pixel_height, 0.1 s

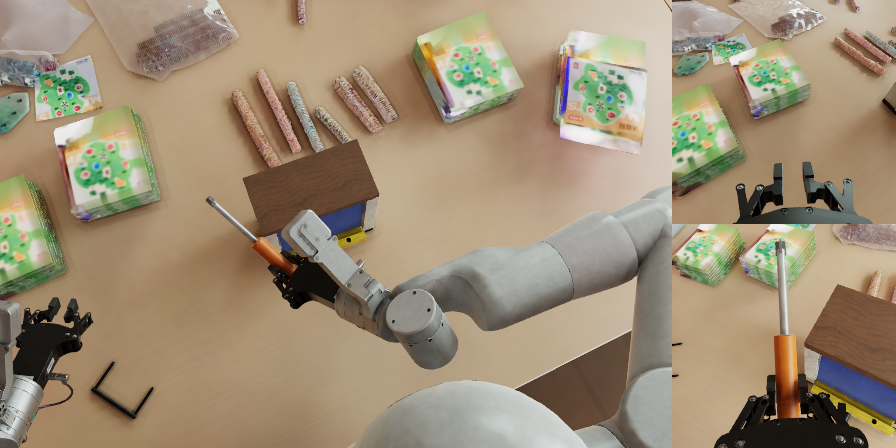R -72 905 207, -67 60 43, 60 9 80, 20. L -386 932 150, 6 56 83, 100 0 -7, 19. Camera 1126, 0 96 28, 100 0 0

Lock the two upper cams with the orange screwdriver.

R276285173492511491480 L063309194500500500499
